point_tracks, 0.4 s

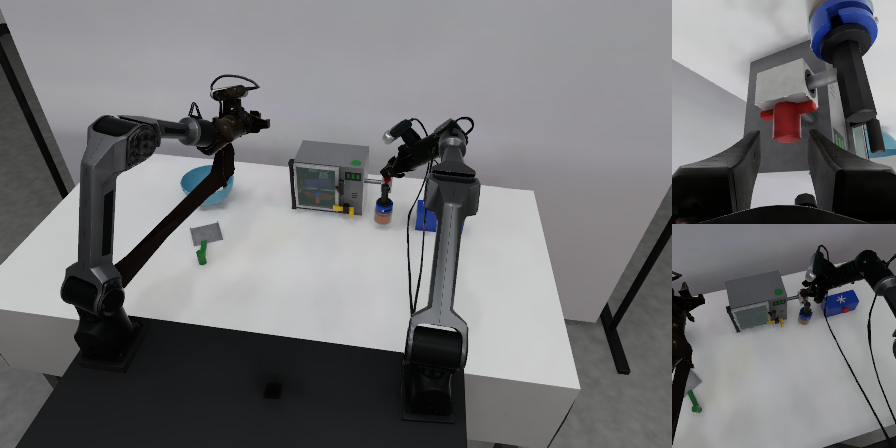R 141 -144 1288, -54 24 81, -64 51 -58, 33. L -221 -280 1279, 20 -38 90, -98 -9 18, 33. Camera 888, 0 -76 -65
0: (420.6, 152.8, 1.191)
1: (395.3, 164.6, 1.303)
2: (383.7, 173.6, 1.272)
10: (233.2, 126.1, 1.170)
11: (241.6, 116.3, 1.283)
12: (260.9, 117.2, 1.274)

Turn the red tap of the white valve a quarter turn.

0: (447.8, 142.3, 1.149)
1: (421.7, 154.0, 1.264)
2: (408.7, 162.6, 1.236)
10: (233.2, 126.1, 1.170)
11: (241.5, 116.4, 1.284)
12: (261.1, 117.3, 1.274)
